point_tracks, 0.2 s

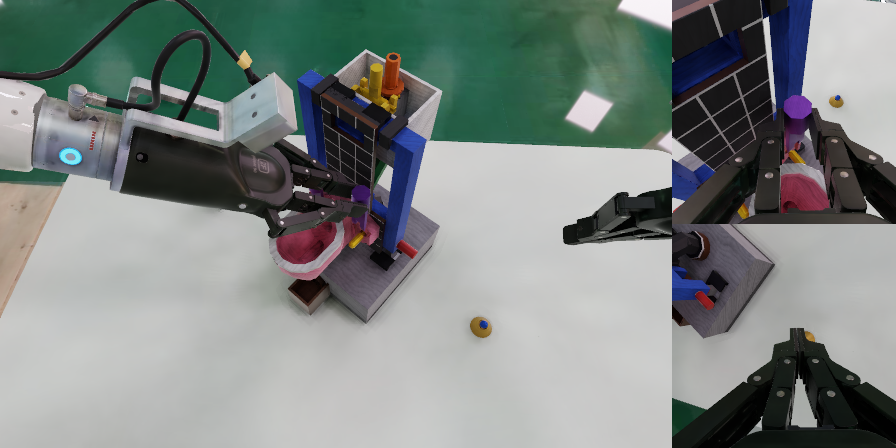R 275 12 474, -33 20 92, 94 18 30, 0. L 19 -27 470, 84 15 52, 15 86 -49, 20. Camera 651, -3 -49 -87
0: (692.6, 210.2, 0.364)
1: (568.4, 233.1, 0.471)
2: (581.7, 236.0, 0.477)
10: (253.3, 179.0, 0.408)
11: (356.1, 215.4, 0.460)
12: (350.0, 185.9, 0.480)

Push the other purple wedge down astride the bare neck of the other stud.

0: (692.7, 209.9, 0.364)
1: (568.5, 232.9, 0.471)
2: (581.8, 235.8, 0.477)
10: (255.8, 177.4, 0.409)
11: (356.9, 208.6, 0.465)
12: (352.9, 189.1, 0.478)
